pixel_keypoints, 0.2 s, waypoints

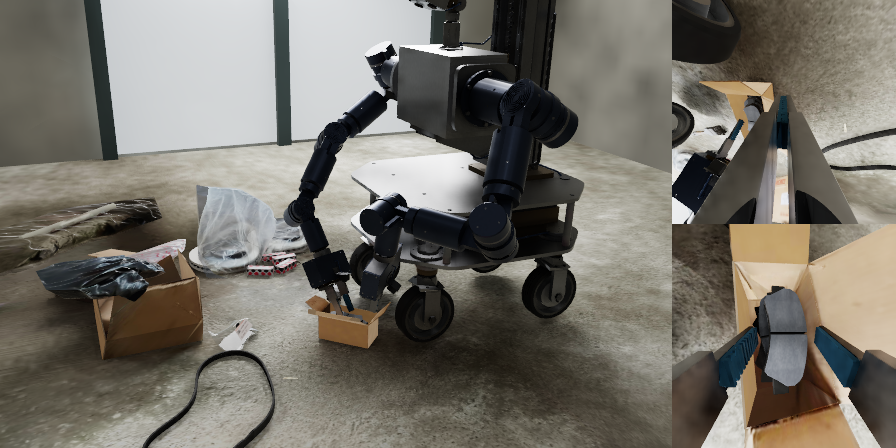R 24 236 1864, 38 92 -9, -50 12 -86, 53. L 96 210 1706, -12 83 55, -41 46 -79, 0. Camera 944, 0 -94 -34

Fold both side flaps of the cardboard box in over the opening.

R492564499515620497503628501 L545568500
